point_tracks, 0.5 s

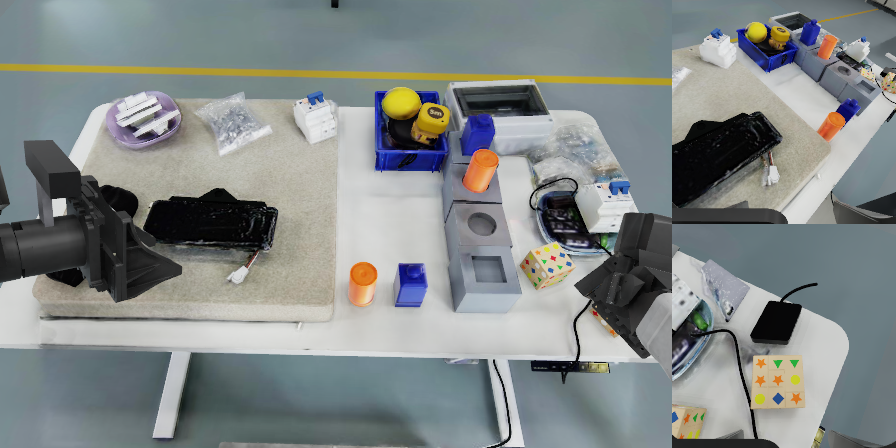R 426 143 645, 62 18 76, 45 72 -54, 74. L -225 42 540, 71 -16 69, 68 43 -59, 74. Camera 687, 0 -57 -82
0: (604.9, 317.2, 0.554)
1: (592.3, 293.4, 0.670)
2: (641.8, 345.2, 0.620)
10: (48.1, 281.1, 0.457)
11: (175.5, 275.8, 0.512)
12: (143.6, 240.2, 0.568)

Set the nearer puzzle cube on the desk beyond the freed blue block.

0: (608.1, 311.2, 0.560)
1: (594.8, 286.9, 0.677)
2: (643.6, 338.0, 0.628)
10: (48.0, 281.2, 0.457)
11: (175.6, 275.9, 0.512)
12: (143.5, 240.2, 0.568)
